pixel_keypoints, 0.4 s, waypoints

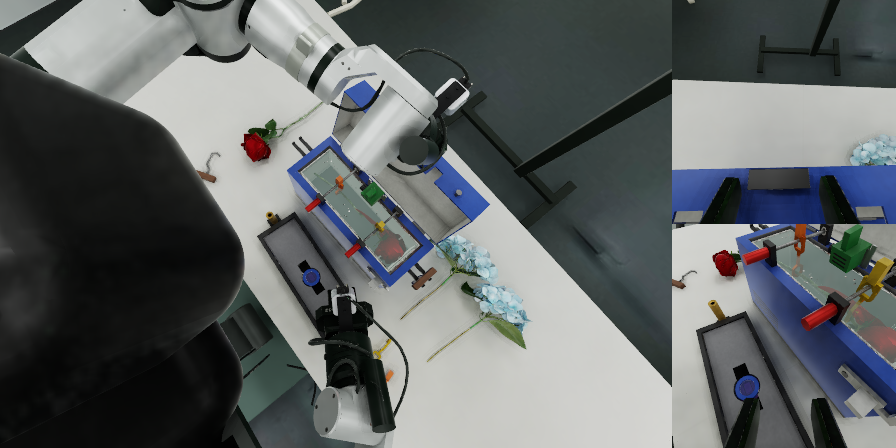R 13 156 676, -9 -63 77, 99 -11 2, 36. L 169 -170 617, 42 -18 89, 65 74 -16, 56. Camera 894, 0 -22 -98

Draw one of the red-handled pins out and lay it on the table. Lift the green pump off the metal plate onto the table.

R512684500494609500517605500 L557371421585395437563362434
